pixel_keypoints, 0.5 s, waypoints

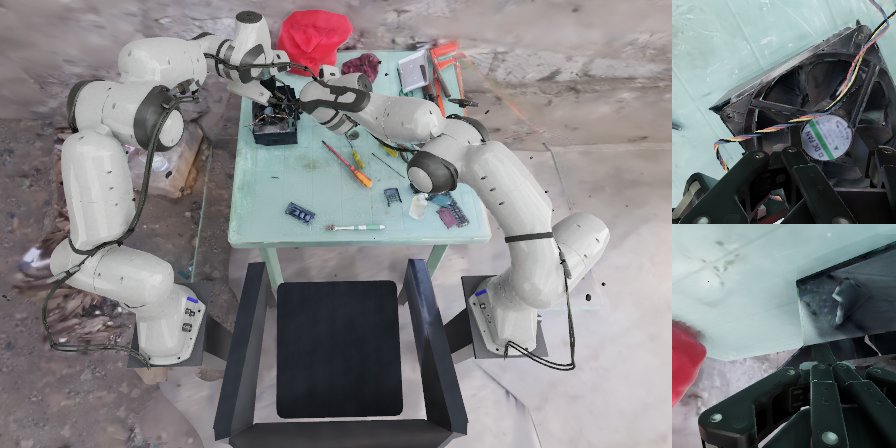R -139 -424 1373, -65 -9 75, -54 76 -37, 0. L -220 -380 1313, 1 44 90, -89 -40 21, 44. Camera 1135, 0 -44 -90

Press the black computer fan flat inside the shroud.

R482314503462321502461323505 L431289506433328502439332509
